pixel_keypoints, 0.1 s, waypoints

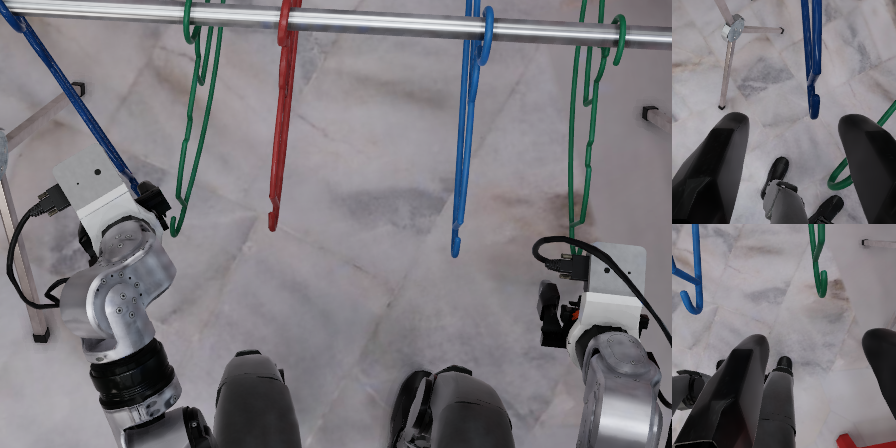R 240 68 952, 4 -41 91, 99 10 0, 50. L -222 -19 973, -31 -34 89, 86 -50 11, 50. Camera 1706, 0 -20 -98

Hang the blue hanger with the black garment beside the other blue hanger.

R770682494711580494778591494 L299528498314440497256487498
